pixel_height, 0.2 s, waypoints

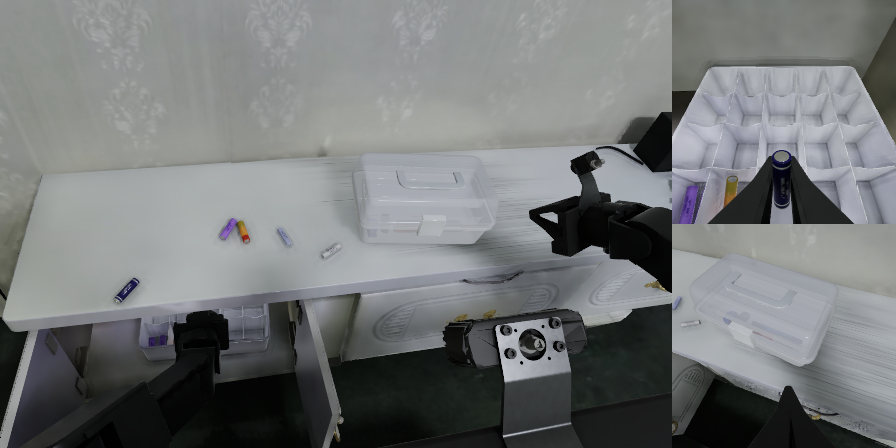R 381 504 515, -43 58 70, 85 -1 52, 0. L -172 891 532, -14 45 88, 99 1 15, 12. Base. Camera 1022, 9 73 67, 99 -12 0

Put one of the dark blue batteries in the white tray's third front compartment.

R537216516500500500500 L205317115486500498488
